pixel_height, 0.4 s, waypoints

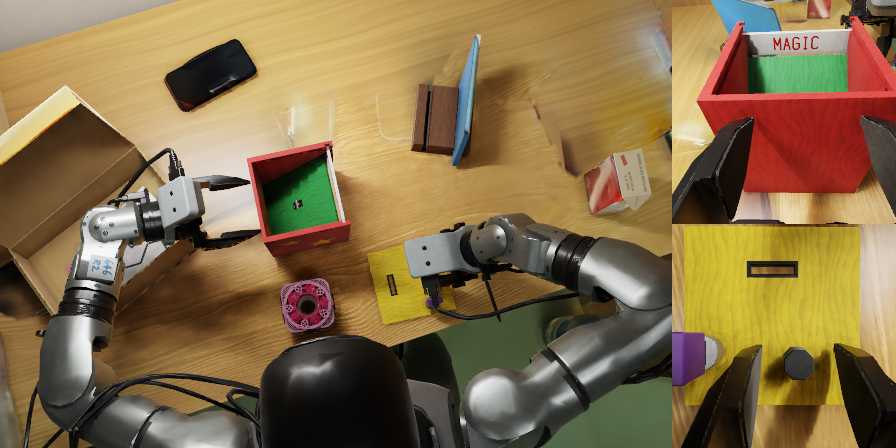R 129 920 117, -49 87 -10, -20 0 98, 37. L -116 822 182, 94 28 22, 22 0 -97, 59. Camera 942, 0 98 19, 100 0 0

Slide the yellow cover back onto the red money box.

R427266021500500500463 L246207119500500500501
